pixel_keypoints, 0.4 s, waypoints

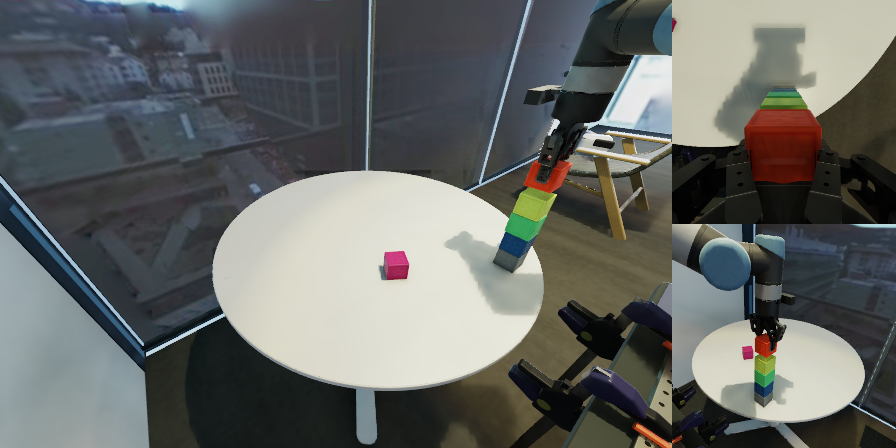R 458 -112 543, 4 83 56, 82 -35 45, 43. Camera 505, -4 -82 -57

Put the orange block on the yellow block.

R735347520706435534711431500
